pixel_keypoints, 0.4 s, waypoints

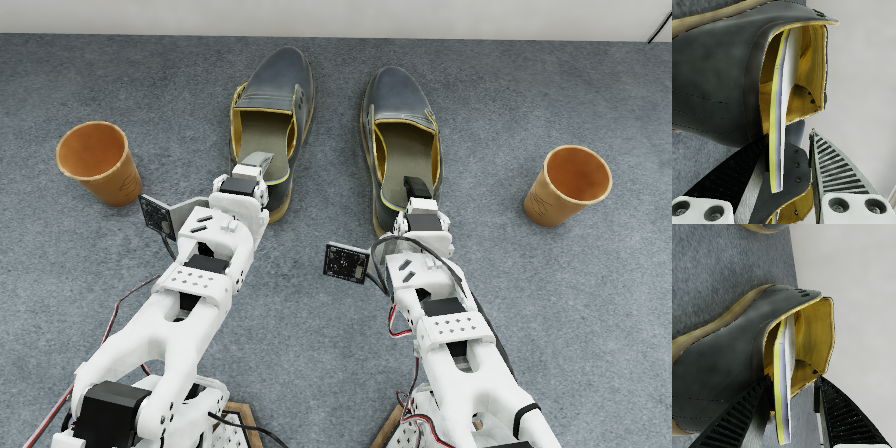R 69 -35 504, -12 -66 74, 10 -75 -65, 19. L -76 -62 509, 18 -63 75, 3 -76 -65, 19. Camera 549, 4 -42 -91

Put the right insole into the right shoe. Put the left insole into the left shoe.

R605615462567503474576449462 L374572451418417454421476469
